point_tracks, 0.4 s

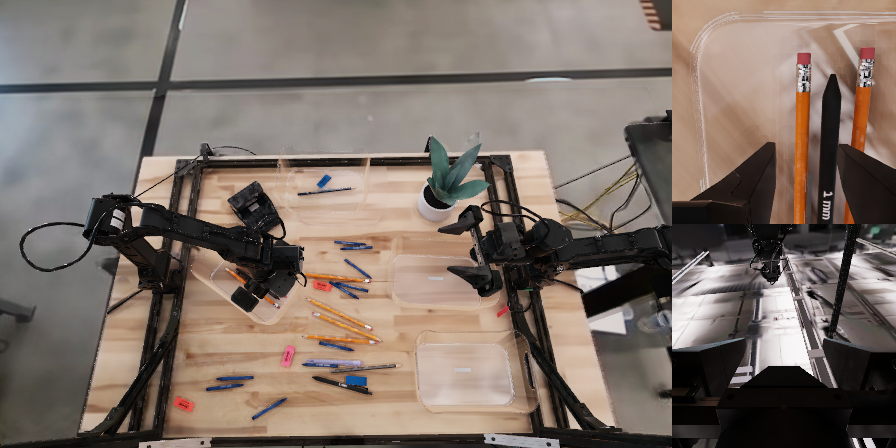R 223 50 810, -96 -5 -28, 10 88 -47, 80. L -167 152 1031, 6 46 89, -57 74 -34, 29. Camera 1033, -2 -42 -91
0: (498.3, 250.5, 0.844)
1: (442.0, 227.0, 0.834)
2: (453.2, 272.1, 0.787)
10: (259.6, 266.8, 0.924)
11: (264.4, 291.6, 1.022)
12: (276.5, 276.3, 1.039)

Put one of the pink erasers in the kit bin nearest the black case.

10: (259.4, 265.9, 0.924)
11: (264.0, 291.8, 1.021)
12: (277.2, 275.0, 1.039)
